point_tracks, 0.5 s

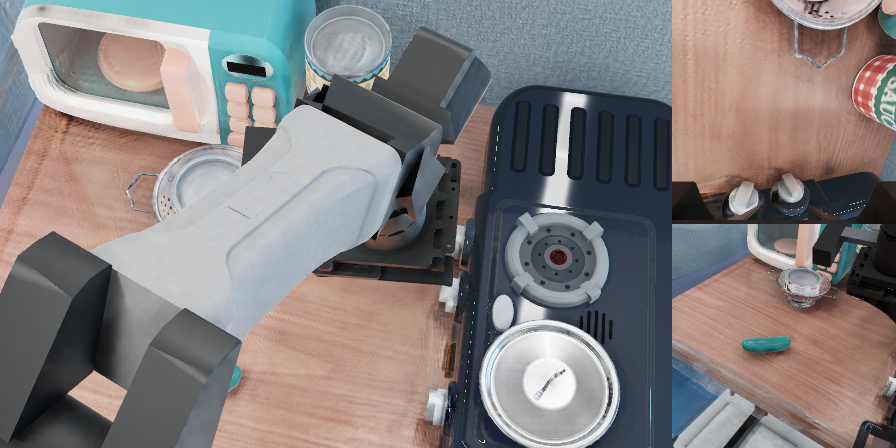R 84 12 832, 8 20 98, 9 -98 19, 39. Camera 793, 0 -48 -88
0: (449.4, 205.7, 0.715)
1: (442.9, 277.7, 0.826)
2: (448.5, 202.3, 0.838)

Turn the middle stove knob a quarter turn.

0: (465.8, 148.9, 0.712)
1: (449.0, 288.5, 0.790)
2: (456.9, 224.4, 0.825)
